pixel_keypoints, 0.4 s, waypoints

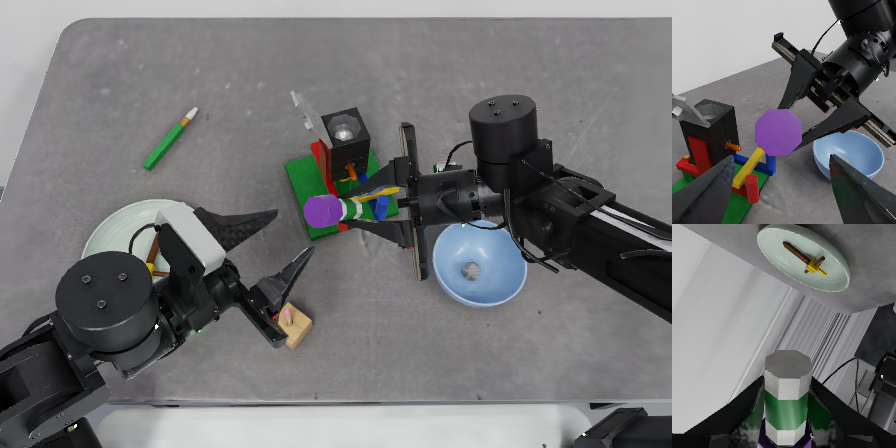R 15 -17 569, -93 9 35, 10 99 1, 24. L -51 13 504, 71 -48 50, 68 65 -34, 53. Camera 713, 0 -46 -89

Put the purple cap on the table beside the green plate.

R618461495511466493513492493 L363606517486546515437474517
